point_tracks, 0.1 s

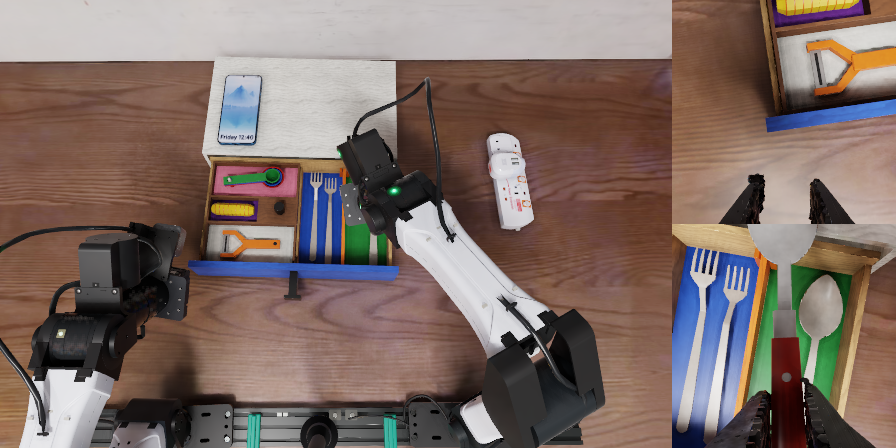R 53 -46 789, -8 -10 99, 98 -18 6, 15. L -254 83 725, 9 -17 98, 98 17 -6, 21. Camera 866, 1 -32 -95
0: (378.8, 200.9, 0.670)
1: (356.8, 199.5, 0.788)
2: (376.3, 195.9, 0.790)
10: (138.5, 301.3, 0.607)
11: (189.5, 278.1, 0.724)
12: (164.9, 273.6, 0.726)

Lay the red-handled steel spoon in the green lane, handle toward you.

0: (377.1, 231.8, 0.671)
1: (362.3, 220.9, 0.789)
2: (373.8, 220.4, 0.790)
10: (138.5, 301.5, 0.607)
11: (189.8, 278.3, 0.724)
12: (164.6, 273.7, 0.726)
